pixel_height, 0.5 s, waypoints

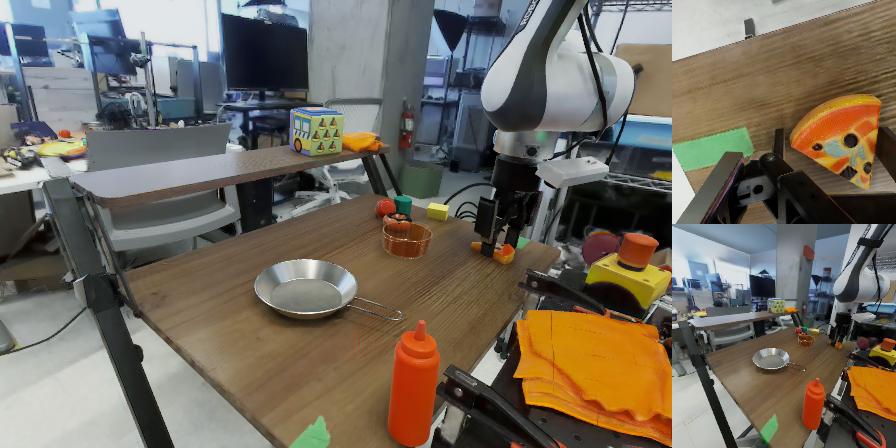R 307 282 615, 0 100 0, -82 0 -57, 68. Camera 293, 2 38 93, 100 -6 0

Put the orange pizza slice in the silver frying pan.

R500246016500500500450
